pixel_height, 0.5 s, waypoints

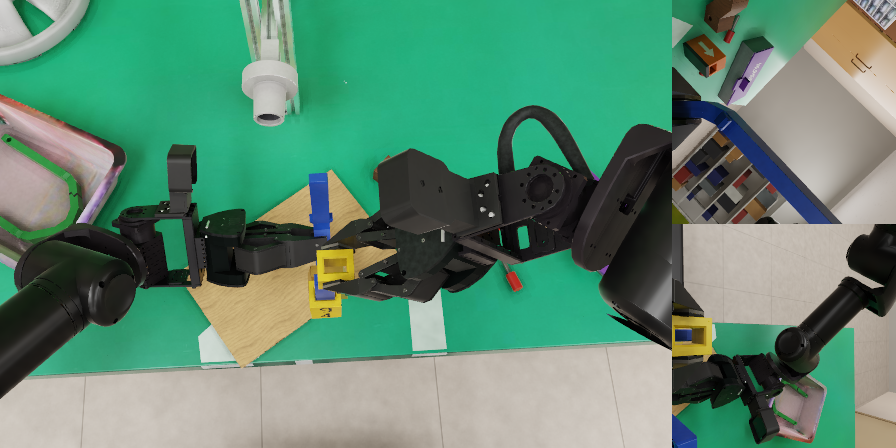R 5 623 174, -77 64 -4, -5 1 100, 30. L -23 818 259, 100 0 6, 4 -70 -71, 12. Camera 978, 0 94 33, 100 0 0

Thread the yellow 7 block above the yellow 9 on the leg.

R326267358500499501487 L318244160501500500488
